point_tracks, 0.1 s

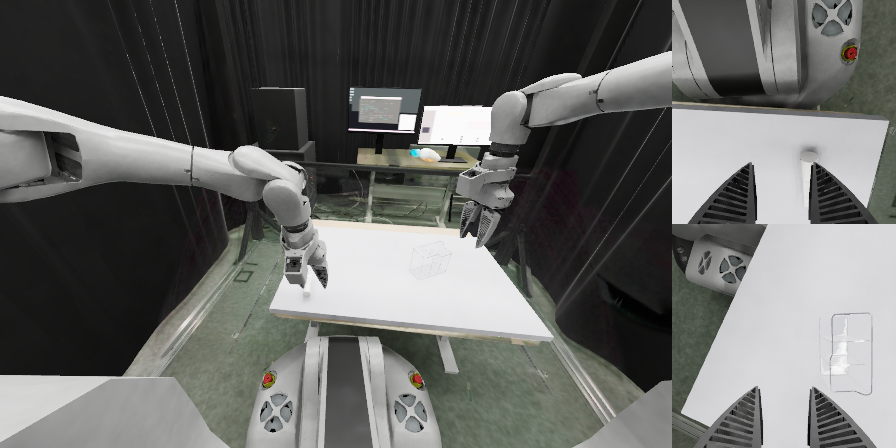R 393 41 665, 0 87 50, -33 -47 82, 46. L -64 171 660, 9 71 70, -99 2 11, 54. Base. Camera 570, 0 -87 -50
0: (485.0, 200.2, 0.605)
1: (481.3, 244.5, 0.637)
2: (462.6, 232.6, 0.692)
10: (306.3, 258.1, 0.577)
11: (301.2, 283.2, 0.664)
12: (326.4, 283.5, 0.656)
base: (0.000, 0.000, 0.000)

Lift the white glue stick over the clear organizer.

0: (484.9, 200.3, 0.605)
1: (481.2, 244.5, 0.638)
2: (462.6, 232.6, 0.692)
10: (306.2, 258.2, 0.576)
11: (301.2, 283.2, 0.664)
12: (326.4, 283.5, 0.656)
base: (0.010, 0.002, 0.007)
